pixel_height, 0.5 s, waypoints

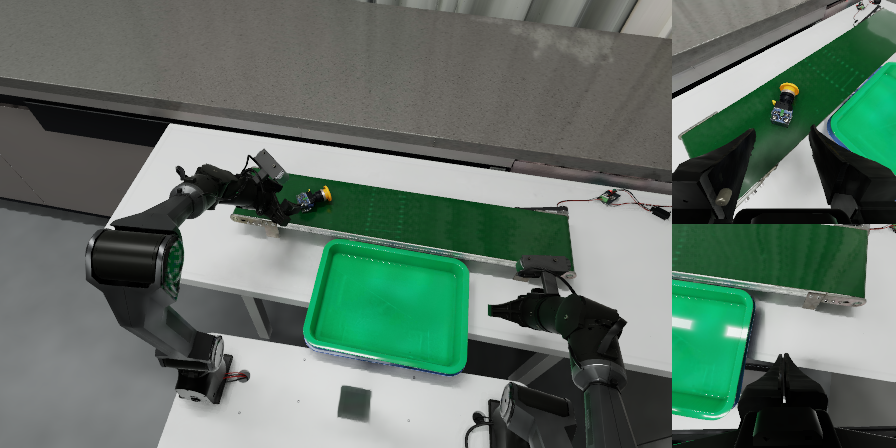R 335 751 327, 1 88 47, 100 0 -3, 0. L -113 730 570, 57 71 43, 60 0 -80, 61. Camera 866, -1 82 57, 100 1 0

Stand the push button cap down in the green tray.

R521308116 L296198115500527500501
